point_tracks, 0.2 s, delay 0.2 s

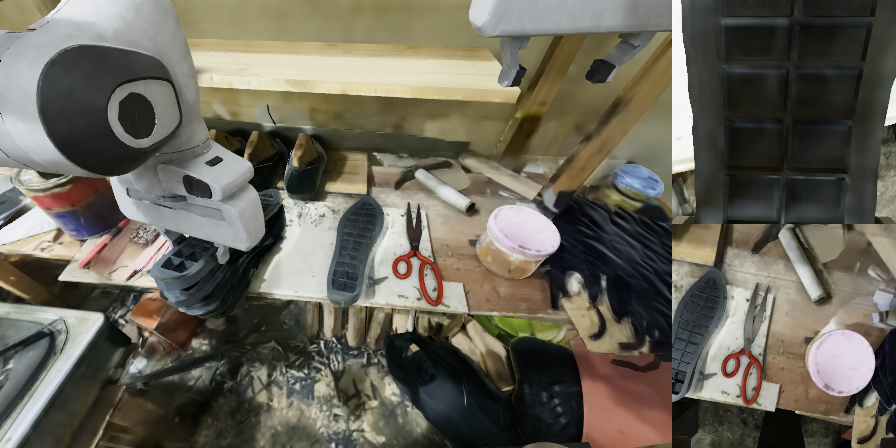R 218 -150 286, 1 66 75, 100 -6 5, 78. L -192 34 408, -5 81 59, 95 22 -23, 55. Camera 437, 0 -68 -74
0: (658.0, -116.0, 0.196)
1: (509.6, 73.7, 0.284)
2: (605.4, 69.7, 0.288)
10: (175.5, 169.6, 0.338)
11: (222.2, 254.9, 0.399)
12: (177.2, 241.8, 0.417)

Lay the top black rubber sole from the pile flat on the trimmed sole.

10: (232.1, 157.8, 0.319)
11: (260.9, 241.9, 0.391)
12: (237.4, 236.3, 0.398)
